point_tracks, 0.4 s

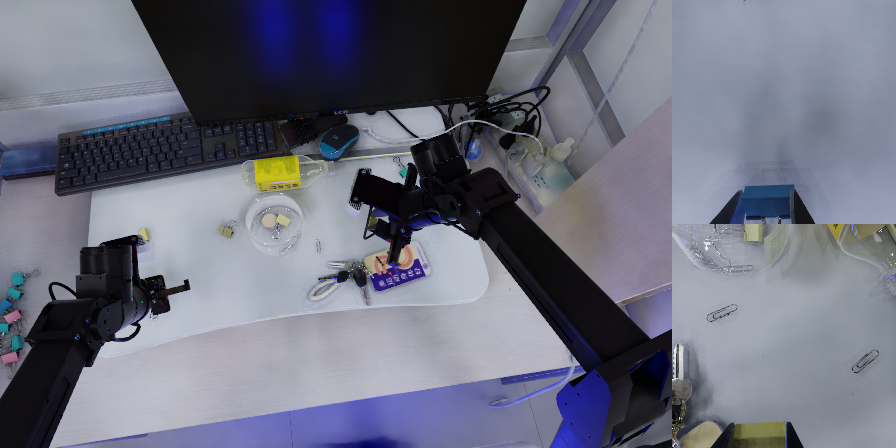R 64 -4 734, -56 16 81, 26 -90 36, 24. L -321 123 737, -12 3 99, 96 -25 12, 24. Camera 814, 0 -40 -92
0: (424.6, 208.2, 0.637)
1: (370.5, 233.6, 0.727)
2: (376.3, 210.5, 0.742)
10: (122.7, 307.1, 0.618)
11: (161.6, 292.2, 0.740)
12: (135.6, 299.0, 0.735)

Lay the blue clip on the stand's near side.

0: (425.4, 220.9, 0.628)
1: (359.2, 233.5, 0.705)
2: (368.9, 216.8, 0.723)
10: (128.7, 305.7, 0.636)
11: (170.0, 290.1, 0.758)
12: (138.1, 298.0, 0.752)
